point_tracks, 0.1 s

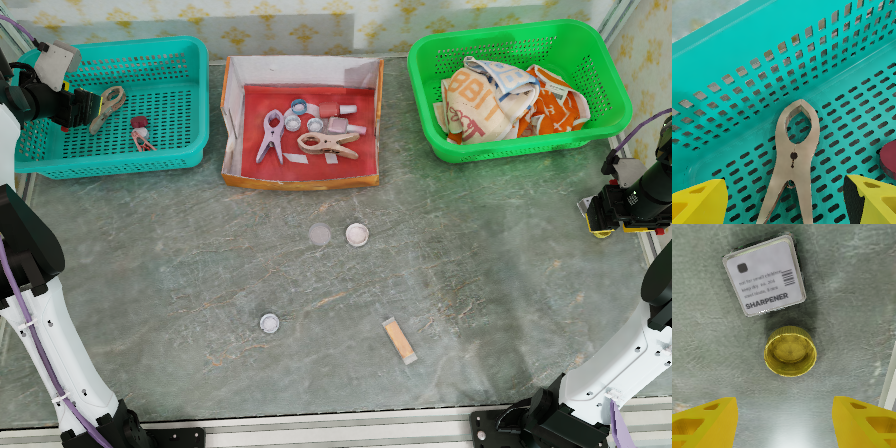R 476 3 873, -2 43 90, 100 0 2, 48. L -475 -241 940, 21 -36 91, 92 40 -5, 58. Camera 858, -1 -39 -92
0: (653.7, 191.9, 0.765)
1: (593.6, 226.1, 0.873)
2: (632.7, 225.9, 0.874)
10: (29.7, 102.7, 0.831)
11: (97.5, 101.4, 0.938)
12: (59.8, 85.2, 0.942)

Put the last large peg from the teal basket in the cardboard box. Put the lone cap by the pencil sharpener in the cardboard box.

0: (647.8, 192.8, 0.781)
1: (590.0, 224.7, 0.890)
2: (628.8, 224.0, 0.891)
10: (39.8, 102.9, 0.853)
11: (104.0, 101.1, 0.961)
12: (65.9, 85.8, 0.964)
